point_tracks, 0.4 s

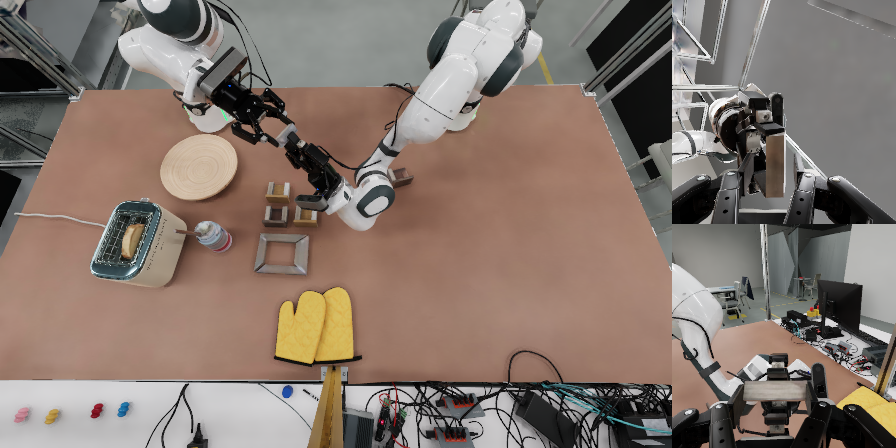R -125 -216 633, 82 56 11, -51 80 -31, 63. L -116 -207 639, -59 -58 -57, 63 12 -77, 44. Camera 931, -1 -35 -94
0: (240.9, 103.3, 0.620)
1: (293.6, 122.2, 0.645)
2: (273.9, 146.3, 0.620)
10: (319.0, 172.5, 0.707)
11: (294.7, 136.5, 0.615)
12: (281.8, 140.1, 0.664)

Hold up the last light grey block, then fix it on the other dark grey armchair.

0: (241.5, 103.0, 0.621)
1: (289.4, 127.5, 0.641)
2: (279.4, 139.8, 0.628)
10: (319.0, 172.5, 0.707)
11: (290.6, 137.7, 0.630)
12: (285.7, 139.0, 0.649)
